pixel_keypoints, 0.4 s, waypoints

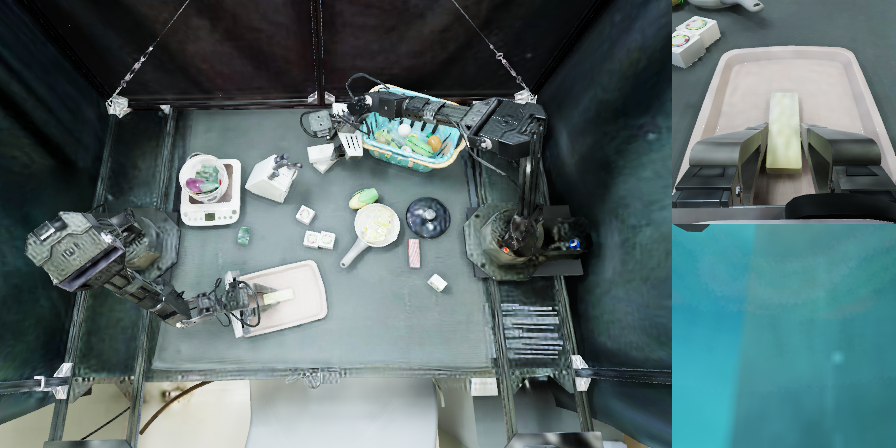R -15 -196 1077, -48 38 79, 26 92 -29, 37. L -153 181 991, 86 -7 51, 24 93 -27, 24. Camera 1015, 0 -31 -95

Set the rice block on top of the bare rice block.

R519358510494379511500413507 L391623499441629496437591502
